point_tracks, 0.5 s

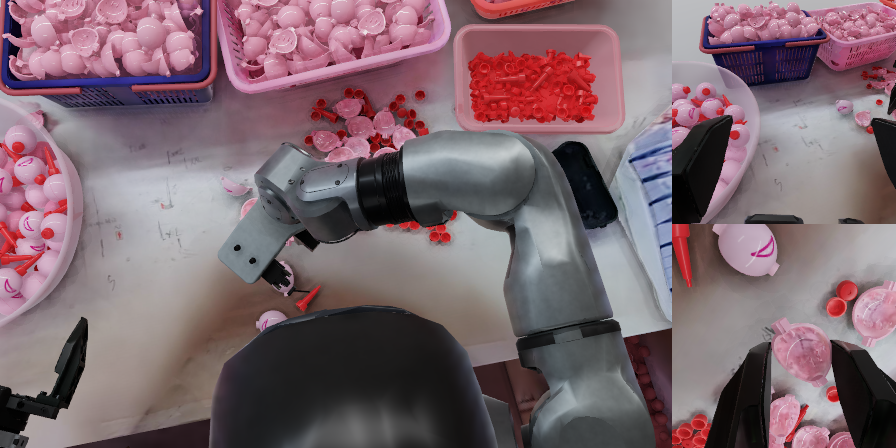R -53 2 688, -8 25 97, -75 -65 10, 30. L -273 87 529, 22 -88 43, 98 21 -5, 82. Camera 725, 0 -16 -99
0: (292.2, 195.9, 0.572)
1: (307.0, 239.6, 0.685)
2: (275.5, 211.8, 0.691)
10: (-29.0, 458.9, 0.477)
11: (88.6, 332.4, 0.526)
12: (-17.9, 307.4, 0.532)

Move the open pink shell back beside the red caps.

0: (291.6, 196.3, 0.571)
1: (301.9, 236.7, 0.685)
2: (279.6, 217.1, 0.689)
10: (-29.0, 458.9, 0.477)
11: (88.7, 332.5, 0.526)
12: (-17.8, 307.4, 0.531)
